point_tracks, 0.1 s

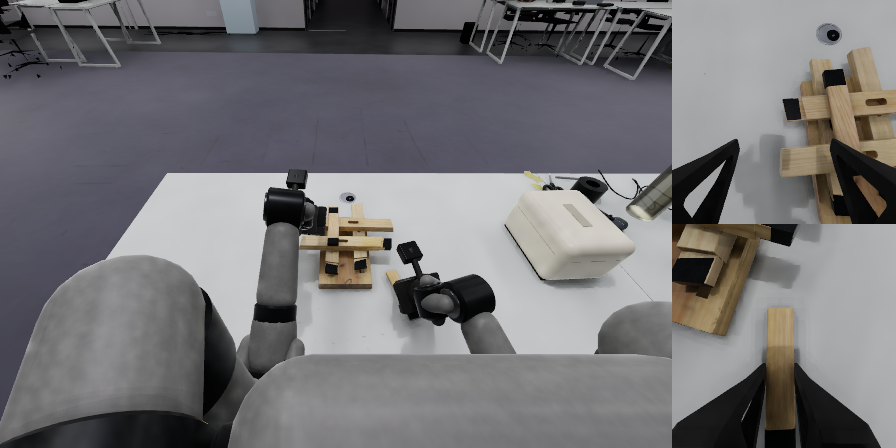R 164 162 657, -17 19 97, 96 -21 21, 27. L -87 -6 686, 7 9 99, 99 7 -7, 89. Base. Camera 613, 0 -69 -72
0: (428.2, 293.6, 0.541)
1: (394.6, 293.4, 0.652)
2: (412.3, 288.4, 0.662)
10: (290.6, 216.4, 0.567)
11: (323.0, 223.3, 0.682)
12: (280.7, 220.3, 0.690)
base: (0.000, 0.000, 0.000)

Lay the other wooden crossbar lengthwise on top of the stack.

0: (430.5, 285.6, 0.521)
1: (397.5, 285.5, 0.633)
2: (410.3, 282.1, 0.641)
10: (273.6, 217.6, 0.559)
11: (309.7, 224.0, 0.674)
12: (266.7, 220.4, 0.683)
base: (0.000, 0.000, -0.001)
